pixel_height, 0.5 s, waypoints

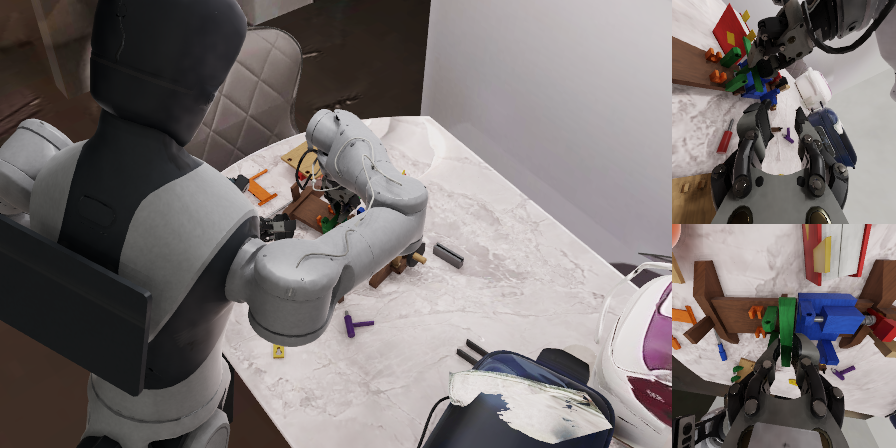R 13 1305 1290, 5 99 13, 79 4 -61, 16. L -97 1268 1212, 98 3 18, 12 -81 -57, 29. Camera 1398, 0 72 69, 100 0 0

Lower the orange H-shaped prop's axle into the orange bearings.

R343212093500501500515 L290227129500500500501
